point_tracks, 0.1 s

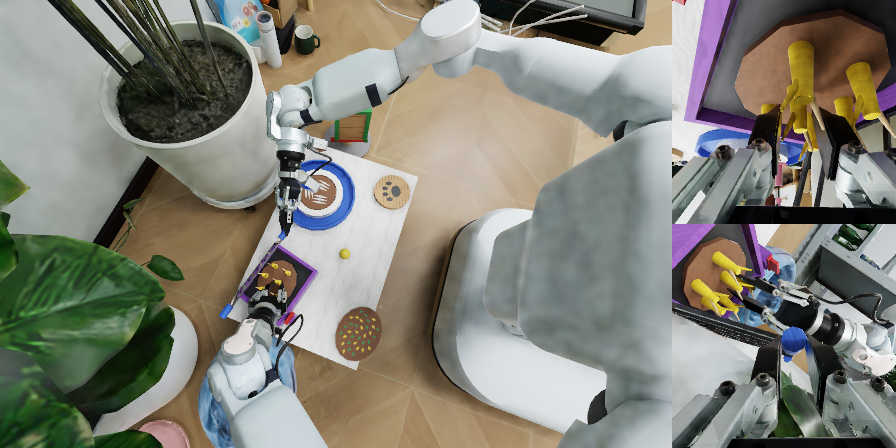R -124 18 683, -8 99 7, 51 11 -85, 17. L -160 162 764, 3 -32 95, -100 -7 0, 22. Camera 1068, 0 -29 -96
0: (288.7, 182.1, 0.674)
1: (282.5, 230.6, 0.699)
2: (287.9, 232.6, 0.667)
10: (265.9, 310.5, 0.651)
11: (269.8, 283.0, 0.765)
12: (285.1, 284.1, 0.764)

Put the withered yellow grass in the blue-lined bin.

0: (288.7, 182.2, 0.675)
1: (283.8, 231.1, 0.692)
2: (286.7, 232.2, 0.675)
10: (266.4, 311.1, 0.653)
11: (274.6, 284.1, 0.767)
12: (281.9, 284.6, 0.767)
